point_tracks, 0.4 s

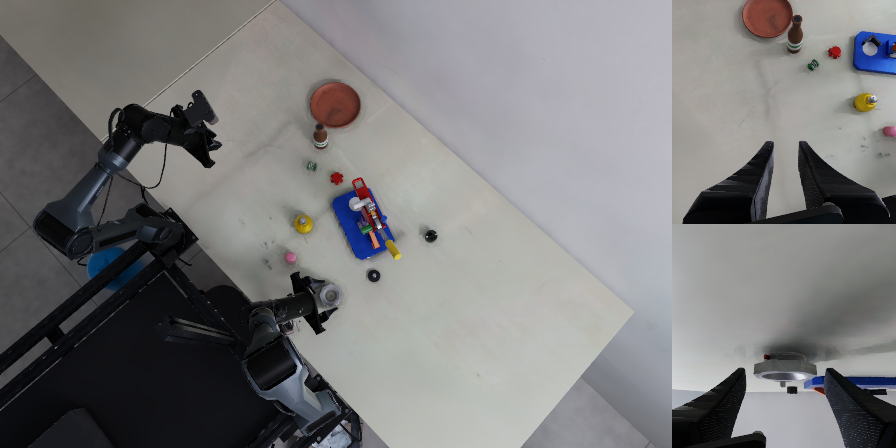R -28 191 1305, 65 -9 75, -42 -87 25, 71. L -288 -195 1170, 41 0 91, 51 83 -23, 23. Camera 1337, 0 -27 -96
0: (292.5, 307.2, 1.215)
1: (332.7, 313.1, 1.294)
2: (318.2, 281.5, 1.317)
10: (177.4, 131.8, 1.060)
11: (217.2, 147.9, 1.165)
12: (208.8, 133.4, 1.175)

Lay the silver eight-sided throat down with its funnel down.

0: (297.3, 305.4, 1.225)
1: (336.7, 311.3, 1.304)
2: (322.6, 280.2, 1.327)
10: (177.4, 131.8, 1.060)
11: (217.2, 148.0, 1.165)
12: (208.8, 133.6, 1.175)
